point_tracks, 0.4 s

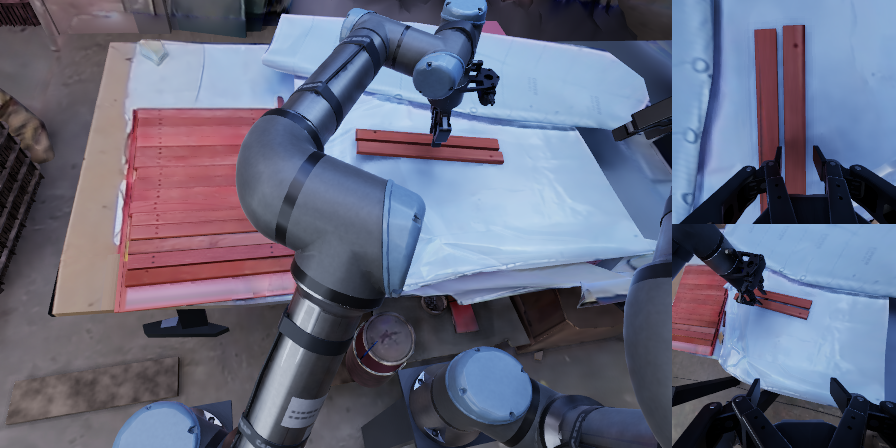R 494 -149 676, -39 26 89, 90 -12 42, 88. L 238 -209 959, 4 53 85, -4 85 -53, 42. Camera 870, 11 -54 -83
0: (717.1, 97.3, 0.569)
1: (610.2, 136.5, 0.653)
2: (647.8, 134.9, 0.698)
10: (444.9, 96.4, 0.857)
11: (436.8, 146.3, 0.942)
12: (434.5, 127.2, 0.975)

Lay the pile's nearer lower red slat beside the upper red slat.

0: (717.0, 97.3, 0.569)
1: (610.1, 136.5, 0.653)
2: (647.7, 134.9, 0.698)
10: (446.2, 109.3, 0.884)
11: (433.4, 156.5, 0.969)
12: (431.3, 137.5, 1.002)
